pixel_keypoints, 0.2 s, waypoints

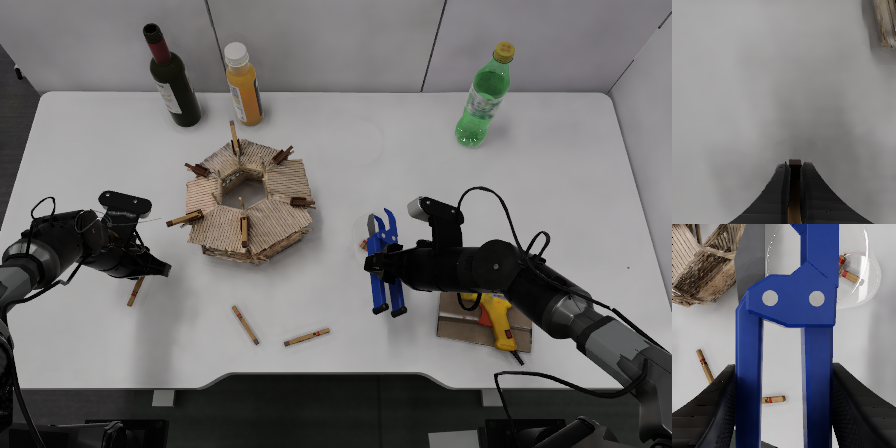R 75 63 762, -57 4 82, 81 22 54, 46. L -319 70 841, 5 27 96, 96 24 -12, 6. Camera 859, 0 -42 -91

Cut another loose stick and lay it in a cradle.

R608566500534558502565568498 L284518435332551441322543444
